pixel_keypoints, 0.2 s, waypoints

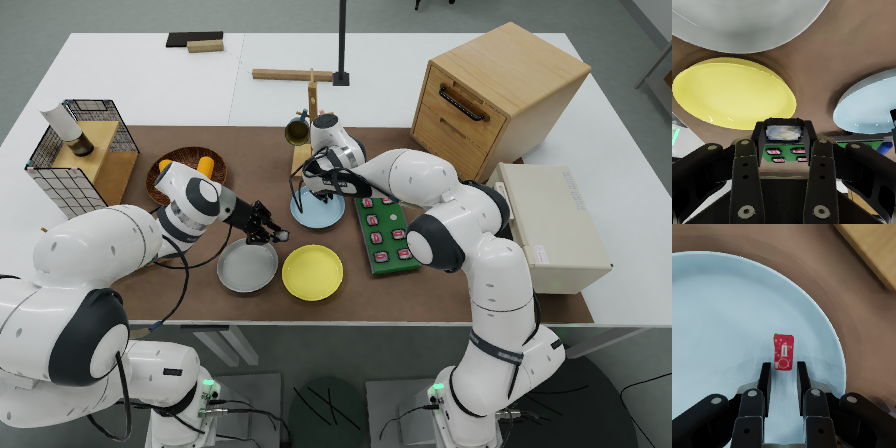R -29 -90 1262, -1 55 84, 75 -55 37, 23. L -175 29 1065, 64 42 64, 0 -84 55, 37. Camera 1037, 2 -53 -85

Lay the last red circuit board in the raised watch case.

R491429502488466504495458501 L405489498438511491437519511
